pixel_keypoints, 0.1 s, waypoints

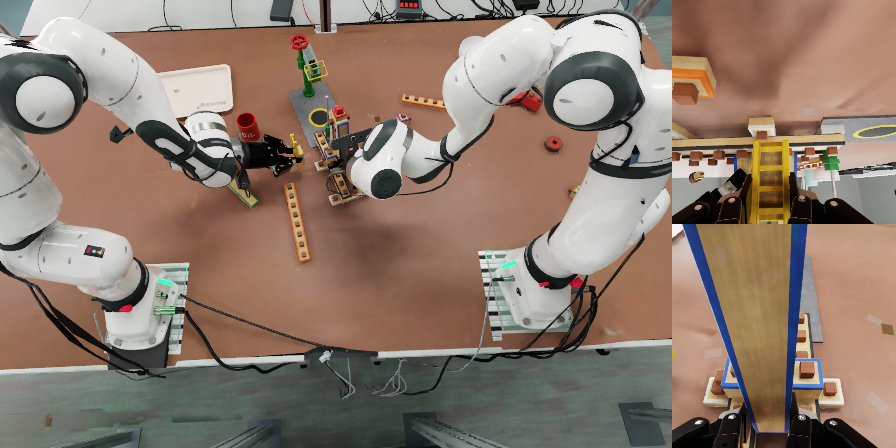R 25 -196 1125, -24 -33 91, 94 -33 13, 32. L -118 -204 1113, 82 -10 57, -36 -86 36, 32. Camera 1030, -1 -39 -92

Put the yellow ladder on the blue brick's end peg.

R519415501505404502511401498 L430401506466397502467404512
